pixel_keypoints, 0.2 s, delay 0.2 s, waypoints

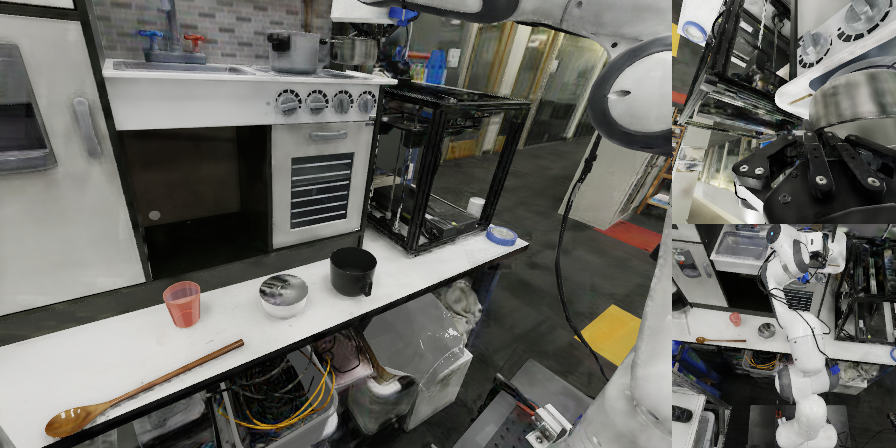R 96 -418 754, 17 27 95, -96 -18 23, 6. Camera 585, 8 -87 -48

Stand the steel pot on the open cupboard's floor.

R540153491547225494539224492
